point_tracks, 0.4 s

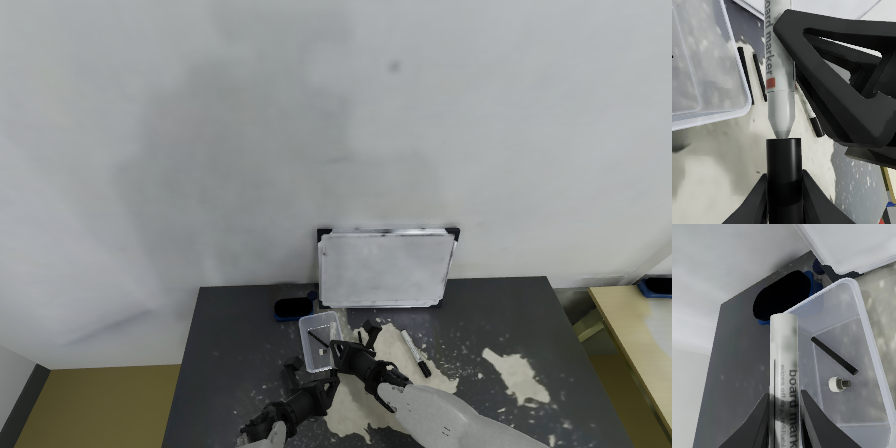R 0 315 868, -59 -19 78, 69 38 62, 18. L -6 394 826, 67 -17 72, 63 -39 -67, 19. Base. Camera 1001, 2 -65 -76
0: (366.7, 369.0, 0.774)
1: (331.1, 343.4, 0.856)
2: (341.1, 345.7, 0.880)
10: (297.0, 409.8, 0.740)
11: (338.5, 381.8, 0.813)
12: (328.8, 382.9, 0.840)
base: (0.000, 0.000, 0.000)

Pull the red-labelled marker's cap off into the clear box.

0: (370.2, 358.4, 0.783)
1: (338.0, 332.9, 0.871)
2: (343.2, 334.3, 0.884)
10: (301.7, 418.7, 0.731)
11: (343.4, 391.4, 0.805)
12: (334.4, 392.2, 0.828)
